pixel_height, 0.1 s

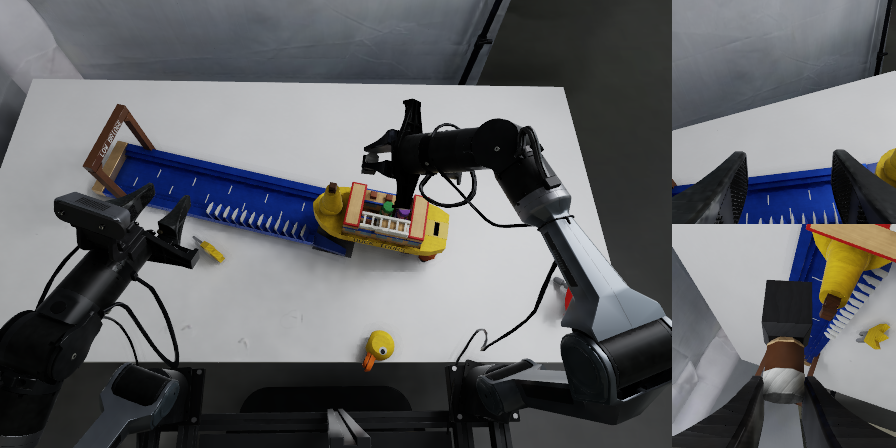R 74 571 354, -65 68 34, -10 36 -93, 21. L -221 502 241, 28 33 90, 94 8 -32, 46. Camera 851, 2 92 38, 100 -2 0

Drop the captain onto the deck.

R376175241475509501479 L165200349500500500499
